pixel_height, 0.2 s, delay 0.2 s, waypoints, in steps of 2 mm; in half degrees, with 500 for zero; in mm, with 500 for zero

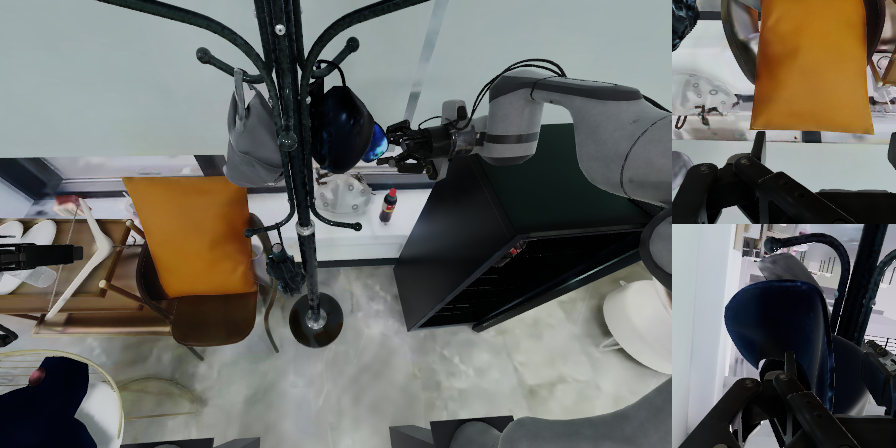R 111 461 492, -98 5 -20, 20 16 -97, 52. L -427 405 192, -2 87 49, -100 1 -6, 88. Camera 1617, 2 84 53, 100 -3 0

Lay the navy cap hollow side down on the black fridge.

R375152577501502498448
